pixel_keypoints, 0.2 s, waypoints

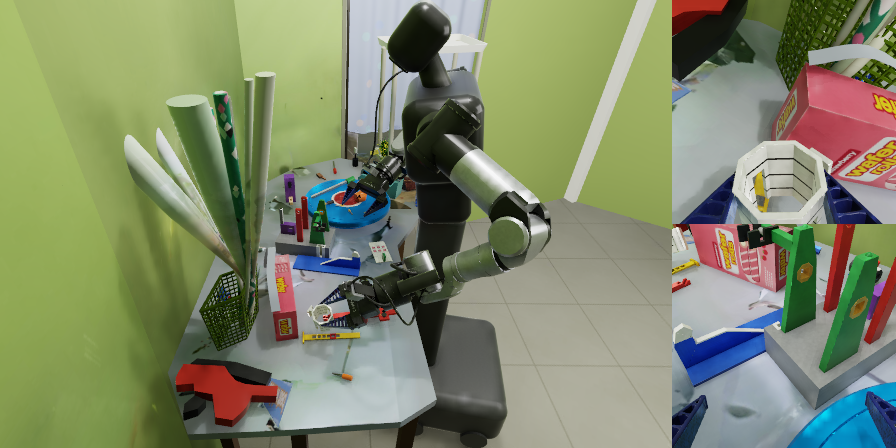R 64 -56 1419, -65 68 -33, -72 -41 56, 103. L -34 236 1041, -92 35 17, -21 -81 54, 52. Camera 886, 0 -82 -57

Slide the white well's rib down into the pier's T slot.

R539444500 L521598538479602539480619560
